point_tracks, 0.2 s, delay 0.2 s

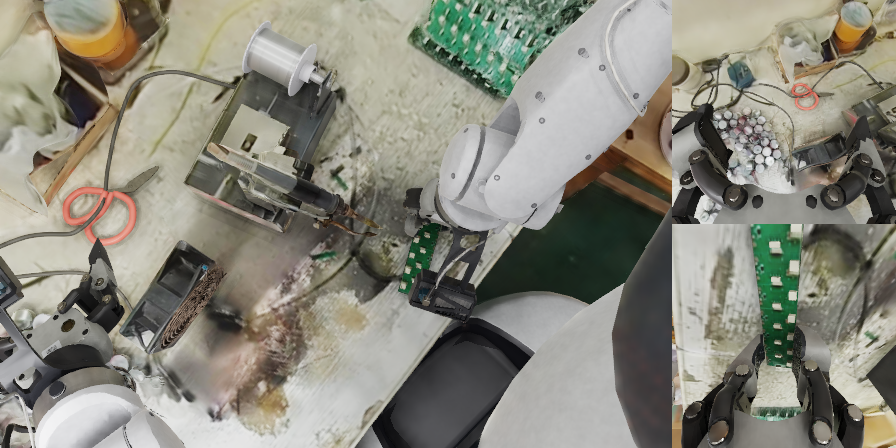R 116 -4 994, -15 17 97, -95 -29 -10, 28. L -271 57 741, -50 -54 68, 80 -59 12, 121. Camera 1002, 0 -16 -99
0: (461.0, 200.5, 0.877)
1: (450.0, 226.3, 0.996)
2: (412.6, 214.6, 0.992)
10: (73.1, 375.4, 0.659)
11: (101.1, 241.4, 0.749)
12: (-30.2, 334.0, 0.732)

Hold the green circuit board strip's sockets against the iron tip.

0: (458.4, 221.8, 0.874)
1: (453.7, 246.0, 0.994)
2: (405.7, 231.3, 0.988)
